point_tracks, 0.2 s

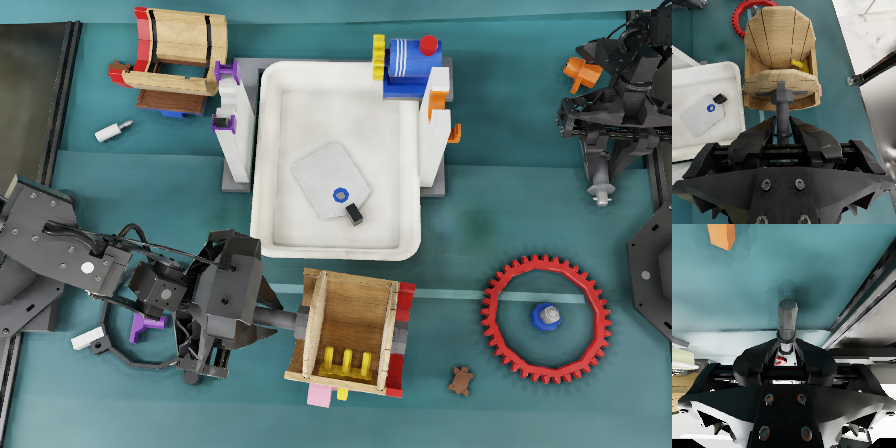R 369 -75 821, -3 75 66, 100 7 -3, 19. L -74 108 679, 67 33 66, -18 94 -29, 22. Camera 785, -1 -30 -95
0: (632.8, 93.0, 0.742)
1: (587.4, 169.5, 0.822)
2: (615.4, 171.3, 0.821)
10: (184.0, 291.0, 0.599)
11: (268.0, 336.0, 0.673)
12: (275.6, 300.2, 0.685)

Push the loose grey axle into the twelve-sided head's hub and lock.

0: (636.9, 87.9, 0.730)
1: (595.5, 166.4, 0.810)
2: (614.5, 167.3, 0.809)
10: (183.9, 291.0, 0.600)
11: (269.1, 330.4, 0.675)
12: (274.3, 305.7, 0.683)
